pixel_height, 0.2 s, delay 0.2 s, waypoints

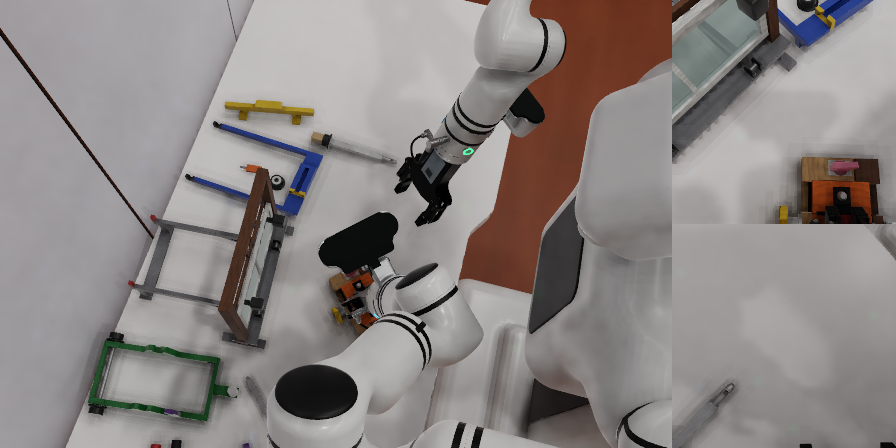R 115 887 390, -27 95 -15, 48 0 -88, 53. L 43 916 255, -16 94 30, 88 0 48, 13. Camera 949, 0 93 37, 100 0 0

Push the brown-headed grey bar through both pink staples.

R401233063500500501461 L366296044501499500506
